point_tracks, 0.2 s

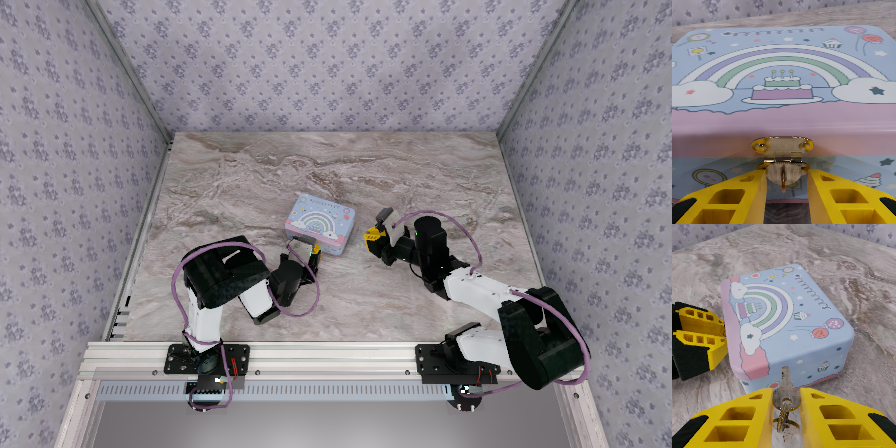R 87 29 931, -75 -29 59, 61 -64 46, 13. L -70 62 1008, 34 -64 69, 93 32 -17, 21. Camera 945, 0 -50 -86
0: (410.9, 251.2, 0.860)
1: (366.2, 239.8, 0.923)
2: (373.6, 231.3, 0.938)
10: (292.2, 278.6, 0.926)
11: (317.5, 248.9, 1.005)
12: (303.8, 244.1, 1.012)

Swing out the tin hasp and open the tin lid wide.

0: (411.0, 251.1, 0.860)
1: (367.7, 238.0, 0.926)
2: (372.2, 232.9, 0.935)
10: (292.5, 278.4, 0.927)
11: (317.7, 249.0, 1.006)
12: (304.4, 244.2, 1.013)
